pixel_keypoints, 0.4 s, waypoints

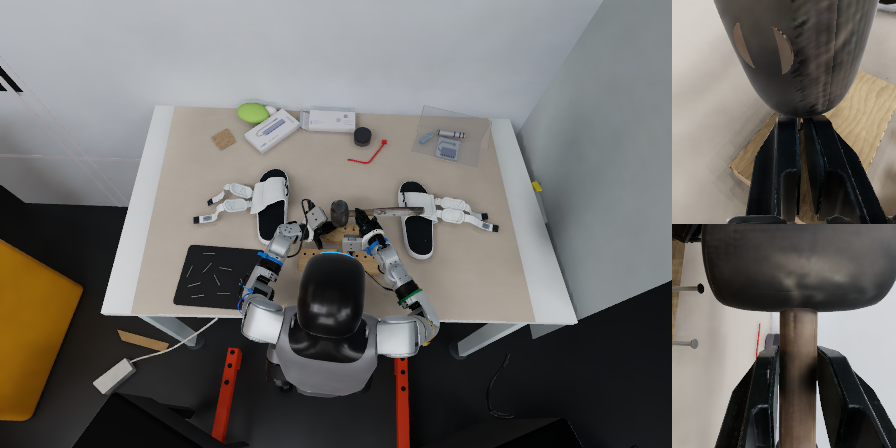R 63 -31 1094, -45 -72 53, -3 -58 -81, 20. L -6 6 1135, 82 -16 55, 45 78 -43, 4. Camera 1037, 2 -48 -88

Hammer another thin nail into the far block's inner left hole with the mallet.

R542529499522487493521481507 L463512500500508498494495502
